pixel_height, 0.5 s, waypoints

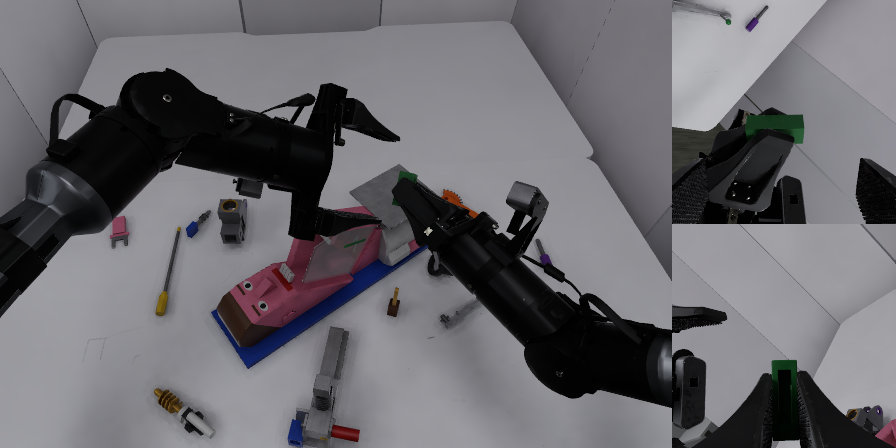R 81 371 351, -62 -15 77, 48 71 52, 12. L 40 338 340, 83 51 23, 23 -69 69, 78. Camera 688, 0 77 64, 100 0 0

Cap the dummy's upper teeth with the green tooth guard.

R412191325502499502488 L378180348500501500501
